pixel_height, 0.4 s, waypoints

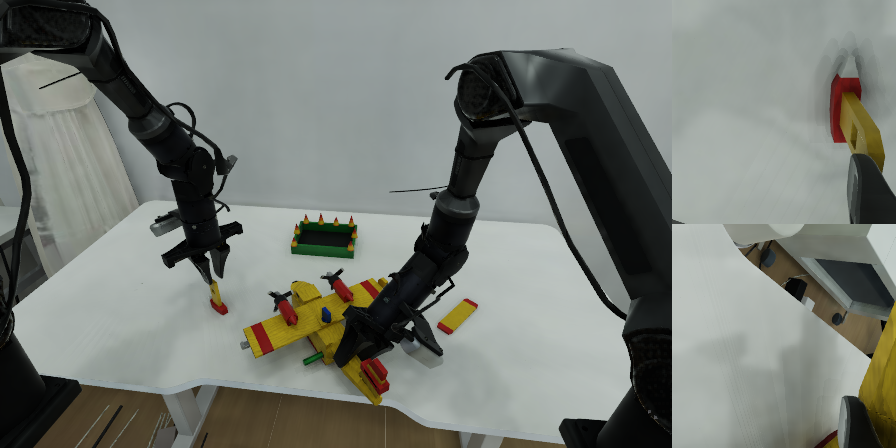R 21 468 355, -62 71 -34, -62 -71 -34, 30. L -232 424 510, 0 100 0, 67 0 75, 18. Camera 511, 0 52 85, 100 0 0

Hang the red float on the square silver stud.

R349360043500500500470 L212281071499499500501
